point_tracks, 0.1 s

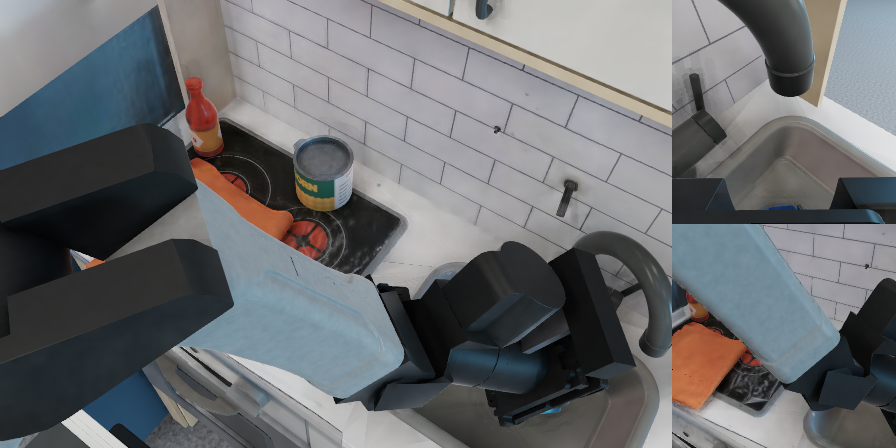R 202 154 614, 83 23 51, 10 83 -55, 22. Camera 638, 0 -57 -82
0: (457.7, 373.0, 0.553)
1: (544.6, 366.7, 0.626)
2: (557.3, 410.1, 0.603)

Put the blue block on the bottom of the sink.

0: (452.2, 375.7, 0.570)
1: (542.5, 378.2, 0.636)
2: (550.2, 409.8, 0.619)
